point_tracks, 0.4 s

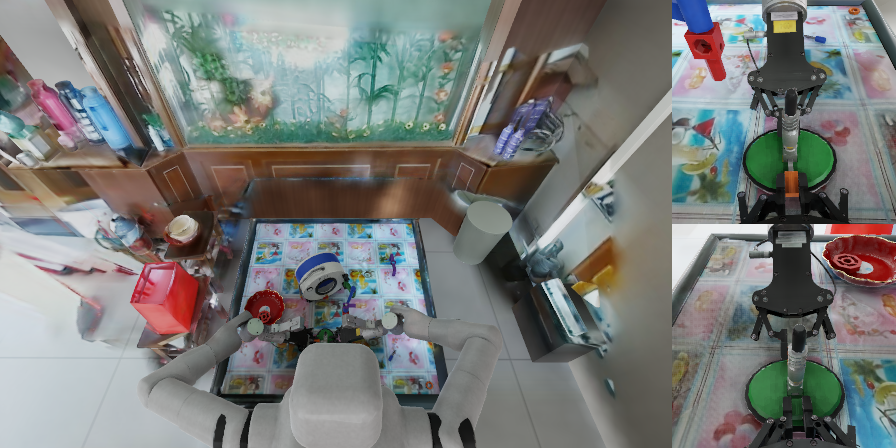R -12 450 1192, -87 35 35, -6 -77 64, 10. L -82 452 1188, 84 31 44, 5 77 -64, 12. Camera 1237, 1 -64 -77
0: (360.6, 332.6, 1.149)
1: (333.2, 343.5, 1.182)
2: (332.8, 335.8, 1.201)
10: (286.5, 336.2, 1.135)
11: (314.9, 344.9, 1.177)
12: (314.8, 336.5, 1.198)

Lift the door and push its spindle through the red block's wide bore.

0: (360.7, 332.7, 1.149)
1: (333.2, 342.3, 1.185)
2: (333.0, 337.1, 1.198)
10: (290.0, 335.8, 1.135)
11: (318.2, 343.0, 1.181)
12: (318.1, 337.7, 1.194)
